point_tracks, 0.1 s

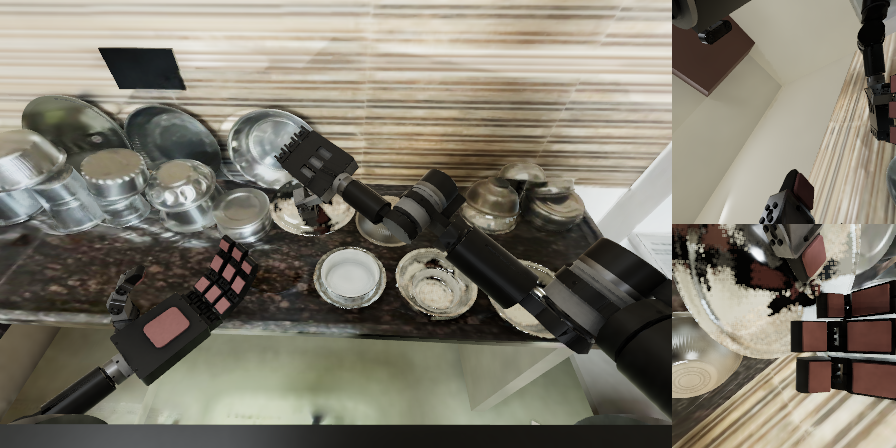R -67 -85 805, -75 36 55, 8 -78 62, 5, tips -22 93 159, -24 120 149, -37 112 100, -33 131 76. L -310 84 571, -22 -93 31, -97 24 4, 118, tips -32 -93 163, 55 -218 212, 50 -244 186, 47 -261 153. Base. Camera 685, -1 -66 -75
0: (345.9, 168.3, 0.739)
1: (308.6, 193.8, 0.797)
2: (310.0, 186.7, 0.813)
3: (-0.022, 0.093, 0.159)
4: (-0.024, 0.120, 0.149)
5: (-0.037, 0.112, 0.100)
6: (-0.033, 0.131, 0.076)
10: (166.2, 341.0, 0.534)
11: (126.0, 280.1, 0.573)
12: (199.3, 262.0, 0.568)
13: (-0.032, -0.093, 0.163)
14: (0.055, -0.218, 0.212)
15: (0.050, -0.244, 0.186)
16: (0.047, -0.261, 0.153)
base: (0.000, 0.000, 0.000)

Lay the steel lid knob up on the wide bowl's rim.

0: (345.8, 168.4, 0.739)
1: (308.6, 193.7, 0.798)
2: (309.8, 187.0, 0.813)
5: (-0.037, 0.111, 0.100)
10: (166.3, 340.9, 0.534)
11: (126.1, 280.1, 0.573)
12: (199.2, 262.0, 0.568)
13: (-0.032, -0.093, 0.162)
14: (0.056, -0.218, 0.212)
15: (0.051, -0.244, 0.186)
base: (-0.009, -0.001, 0.000)
